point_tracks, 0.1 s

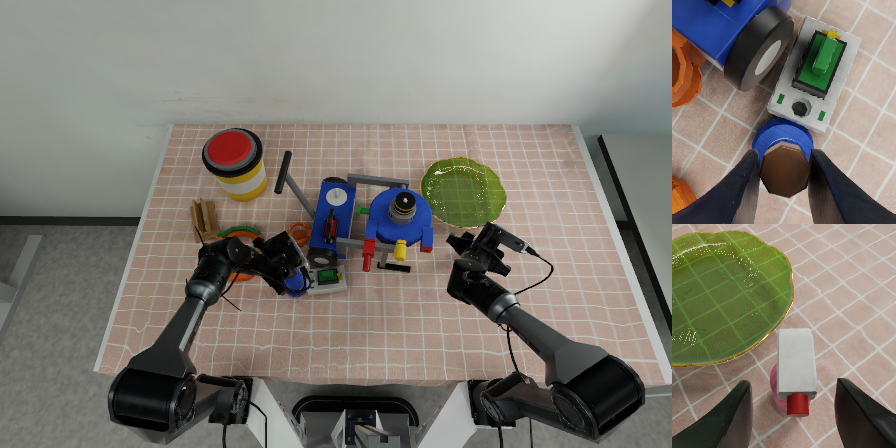R 347 48 868, 47 -25 85, 80 52 -29, 44. L -116 108 868, 41 24 88, 48 76 -43, 26. Camera 947, -2 -47 -88
0: (474.4, 260.9, 0.766)
1: (469.4, 237.0, 0.877)
2: (494.4, 251.4, 0.858)
10: (257.2, 261.7, 0.762)
11: (291.6, 277.2, 0.858)
12: (283.4, 261.5, 0.878)

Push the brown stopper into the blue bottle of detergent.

0: (474.4, 260.9, 0.766)
1: (469.2, 236.9, 0.877)
2: (494.5, 251.5, 0.858)
10: (258.2, 262.7, 0.770)
11: (289.7, 273.9, 0.871)
12: (286.2, 267.1, 0.880)
